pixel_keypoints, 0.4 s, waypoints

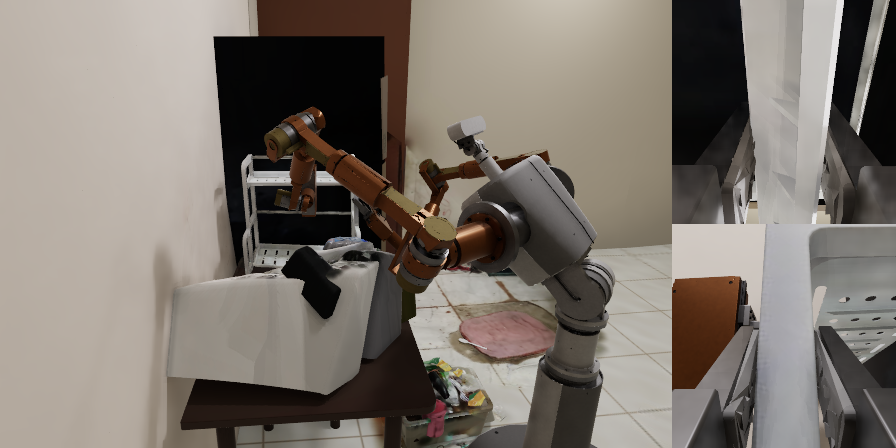R 70 -77 1733, -70 -67 -26, -6 -31 95, 16. L -86 -143 1718, 1 -30 95, 1 -95 -31, 16. Base. Camera 779, 0 -94 -34

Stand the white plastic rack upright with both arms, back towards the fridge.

R543505502521472506520470497 L473455502475438503475446500
